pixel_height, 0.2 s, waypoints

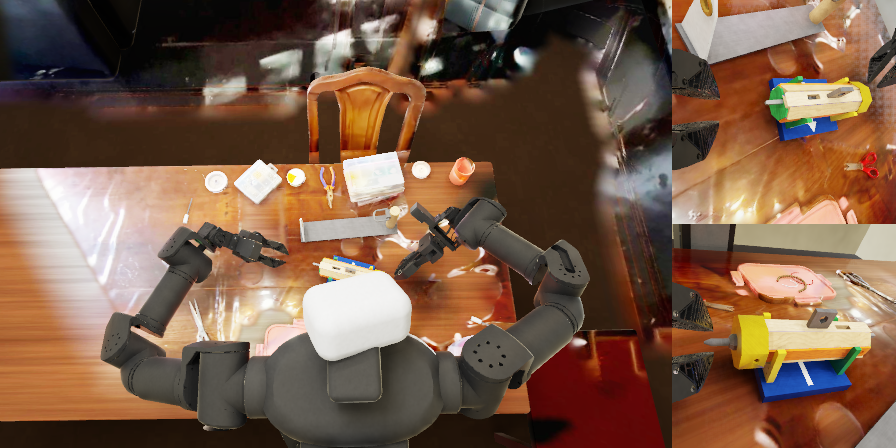R 186 1239 270, -64 62 -45, 18 69 70, 19. L -164 1220 320, 68 73 -6, -34 24 -91, 19. Camera 1325, 0 94 33, 100 0 0

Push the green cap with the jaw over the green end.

R398275086500500500501 L262257108524510518501
